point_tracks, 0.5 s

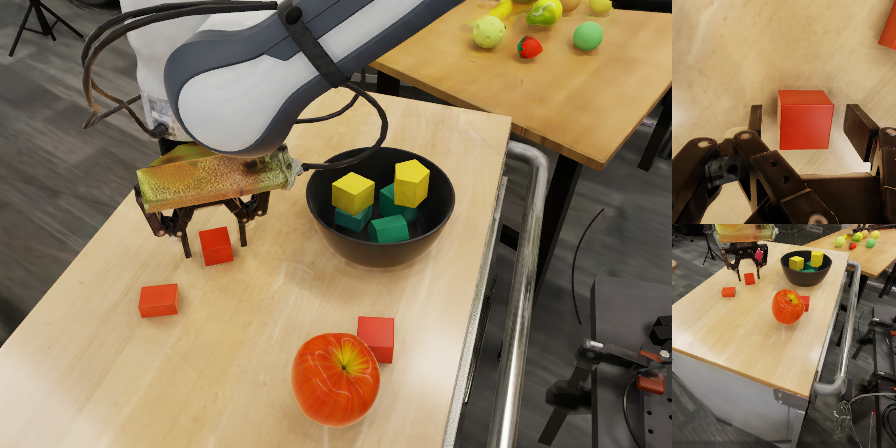R -139 21 738, 0 73 69, -96 20 -21, 59. Camera 549, 0 -72 -69
0: (200.0, 158.8, 0.656)
1: (248.9, 235.1, 0.747)
2: (180.3, 249.2, 0.730)

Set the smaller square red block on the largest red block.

0: (202.3, 156.1, 0.653)
1: (233.7, 236.1, 0.740)
2: (200.1, 242.9, 0.732)
